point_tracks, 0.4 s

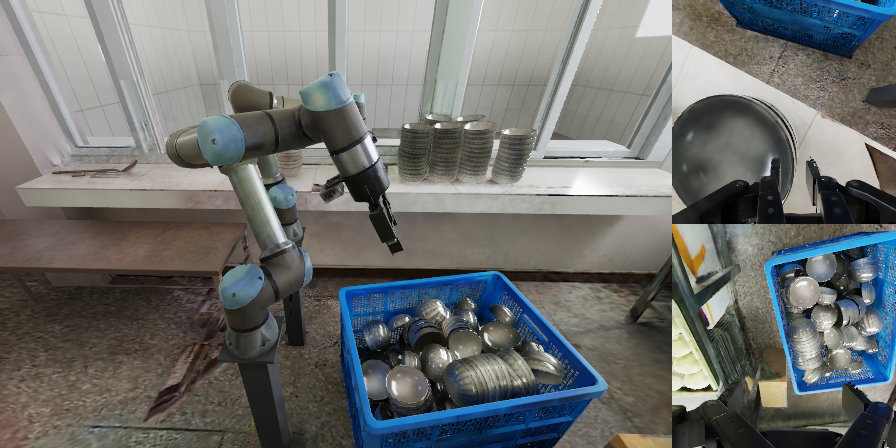R 120 28 584, 46 78 43, 7 -52 85, 88. L 128 -309 1447, 13 83 55, -89 34 -30, 26. Camera 612, 0 -86 -51
0: (371.1, 189.1, 0.532)
1: (398.2, 253.9, 0.538)
2: (392.4, 224.2, 0.630)
10: (359.4, 139.2, 1.381)
11: (357.5, 164.0, 1.440)
12: (365.3, 161.5, 1.454)

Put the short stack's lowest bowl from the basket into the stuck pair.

10: (359.8, 136.8, 1.373)
11: (357.8, 161.8, 1.432)
12: (365.7, 159.4, 1.445)
